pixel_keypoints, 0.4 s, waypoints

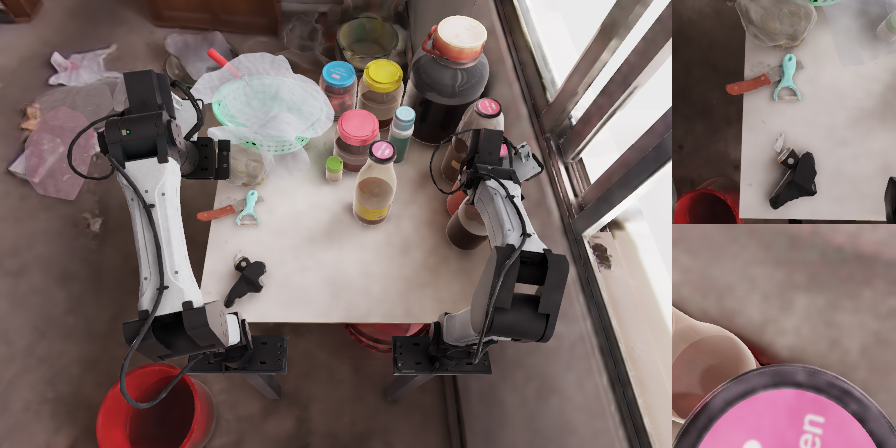R 375 -78 923, 60 0 80, 46 82 -35, 64. L -251 -108 746, -3 -2 100, 100 0 3, 98. Camera 1038, 2 -48 -88

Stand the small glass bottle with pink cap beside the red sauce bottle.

R645456533658457521669478533
